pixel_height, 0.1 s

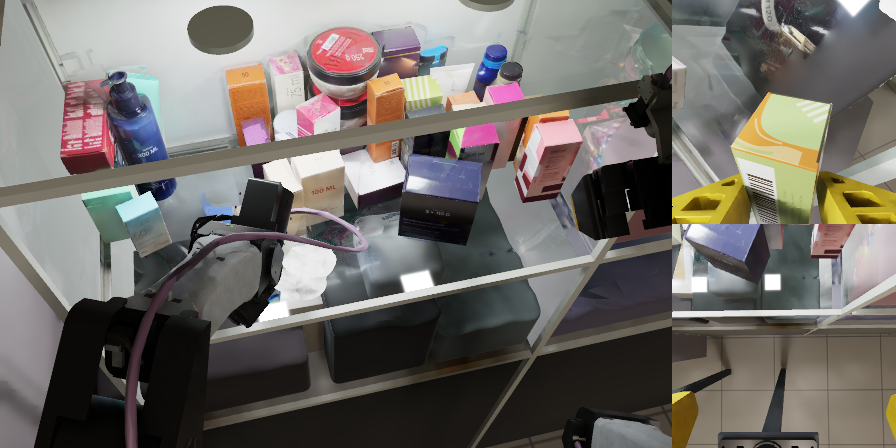R 298 508 369, -10 88 47, 98 0 20, 94. L -158 763 407, -38 87 32, 73 49 -47, 32. Camera 820, 0 83 56, 100 0 0

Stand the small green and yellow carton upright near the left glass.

L216274086531482493489
